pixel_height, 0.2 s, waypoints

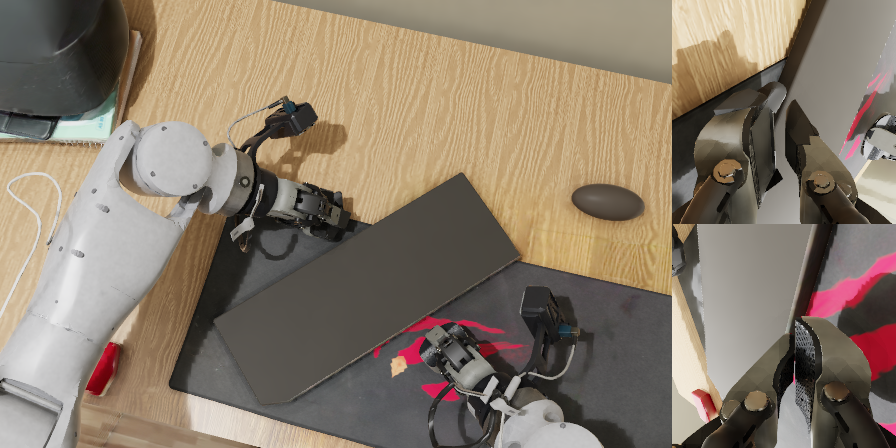R 119 838 105, -42 63 65, 49 76 -42, 0. L 5 835 250, 77 63 -6, 61 -76 -23, 0. Camera 873, 0 96 28, 100 0 0

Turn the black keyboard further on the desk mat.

R431337034500501501500 L340216036499502501500
